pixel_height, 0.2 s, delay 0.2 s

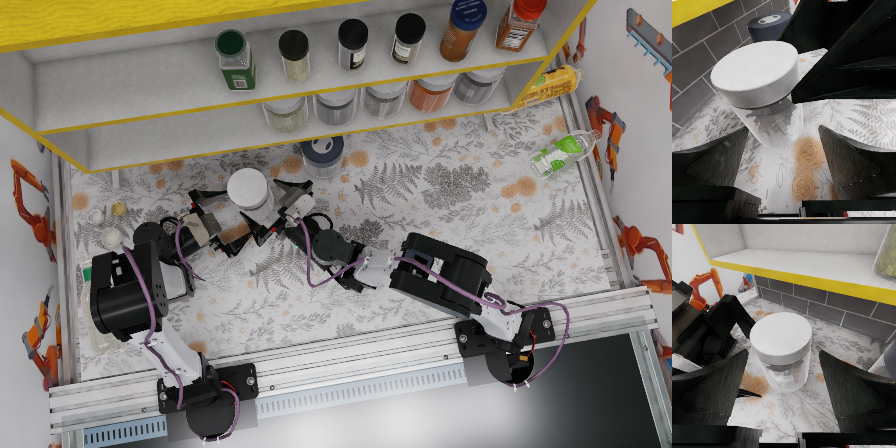R -146 1026 285, -74 -7 67, 67 10 74, 92. L -195 1088 274, 84 4 55, 53 15 -83, 94. Camera 1130, 0 98 22, 100 0 0

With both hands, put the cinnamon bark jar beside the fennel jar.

R256197090499497496499 L245204034499495500499
